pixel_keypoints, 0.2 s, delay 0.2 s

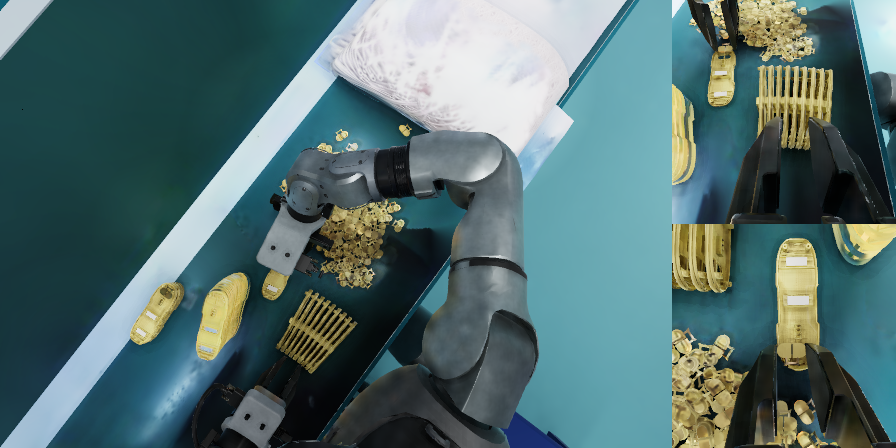R -61 35 736, -20 54 82, -89 -45 8, 18. L -63 195 668, 48 -64 60, 83 55 -8, 17. Camera 759, 0 -13 -99

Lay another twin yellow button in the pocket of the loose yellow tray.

R470465503467542503448527502 L400836500466728500441703500
